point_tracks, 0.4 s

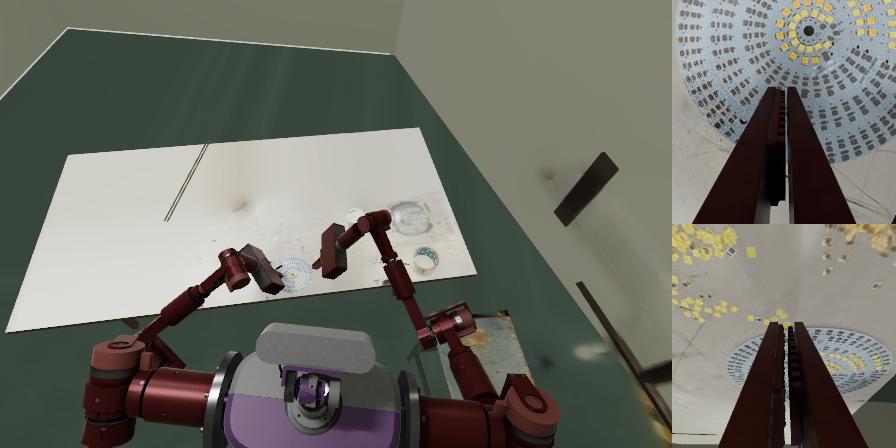R -68 145 1279, -52 49 70, 4 83 -55, 1. L -196 179 1265, 33 31 89, 57 69 -45, 0. Camera 1171, 3 -56 -83
0: (334.2, 250.7, 1.195)
1: (316.3, 263.1, 1.285)
2: (316.3, 268.6, 1.273)
10: (261.1, 269.2, 1.158)
11: (280.4, 278.4, 1.261)
12: (277.5, 274.0, 1.270)

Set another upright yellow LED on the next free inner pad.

0: (321.8, 255.7, 1.187)
1: (305.1, 274.9, 1.262)
2: (307.5, 279.7, 1.252)
10: (261.0, 269.1, 1.158)
11: (280.3, 278.4, 1.261)
12: (277.4, 274.0, 1.269)
